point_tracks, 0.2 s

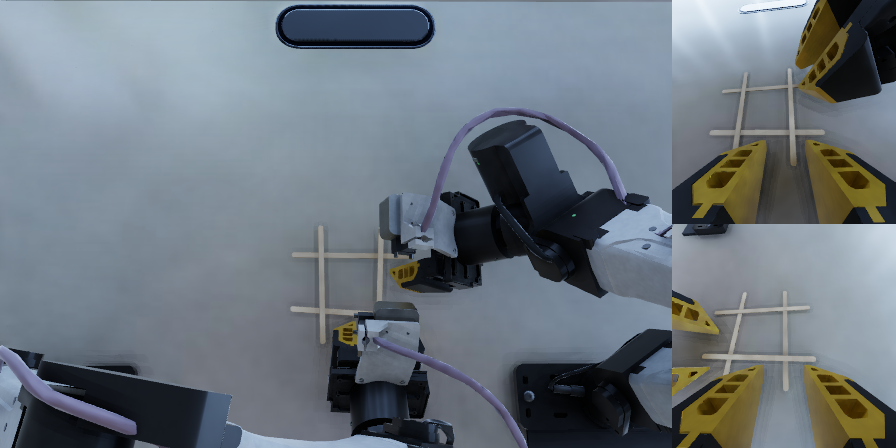R 74 33 691, -73 20 66, 1 -95 30, 38. L 41 122 673, -1 -59 81, 100 6 5, 38. Camera 699, 1 -28 -96
0: (494.5, 232.8, 0.612)
1: (400.9, 277.4, 0.682)
2: (399.9, 228.3, 0.699)
10: (380.4, 425.6, 0.576)
11: (399.0, 334.6, 0.674)
12: (347.1, 332.2, 0.671)

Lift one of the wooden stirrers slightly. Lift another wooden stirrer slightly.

0: (492.3, 235.6, 0.623)
1: (401.0, 279.4, 0.694)
2: (399.6, 231.4, 0.711)
10: (385.8, 426.4, 0.585)
11: (405.0, 334.3, 0.680)
12: (353.7, 332.6, 0.679)
